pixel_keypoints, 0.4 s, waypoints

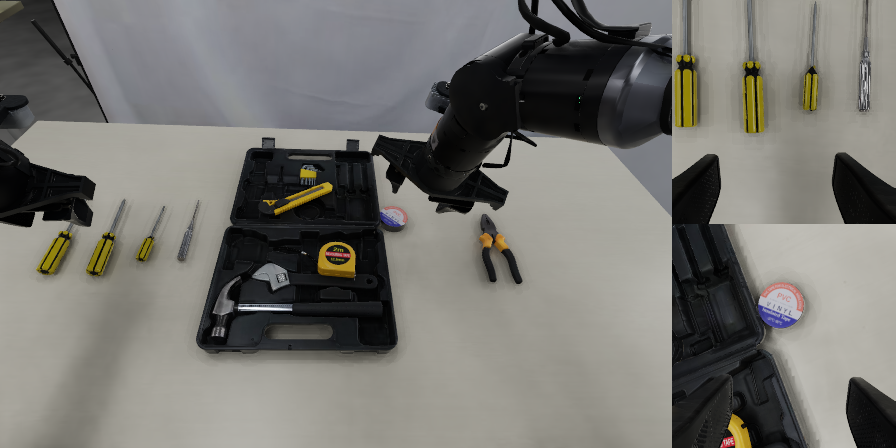R 118 -42 466, -4 28 96, 90 43 -9, 59. L -346 -12 410, -7 36 93, 100 -3 9, 60. Camera 472, 4 -66 -75

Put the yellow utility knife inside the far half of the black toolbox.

R616397501557439502612477501 L132408501256483501182487500
